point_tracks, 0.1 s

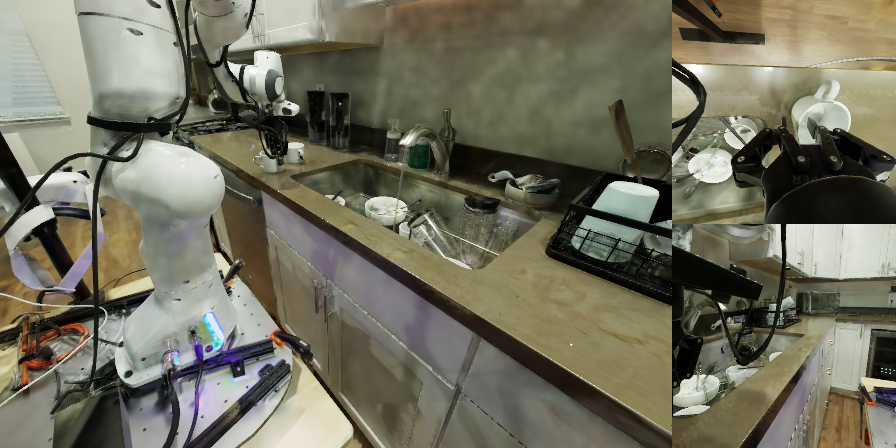R -220 -241 1012, -3 80 59, -63 -48 61, 42. Camera 337, 0 -87 -49
0: (274.3, 127.7, 0.941)
1: (281.7, 162.8, 0.993)
2: (273.6, 157.4, 1.031)

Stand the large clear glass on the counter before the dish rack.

0: (274.1, 121.2, 0.929)
1: (281.6, 157.1, 0.981)
2: (273.2, 151.8, 1.019)
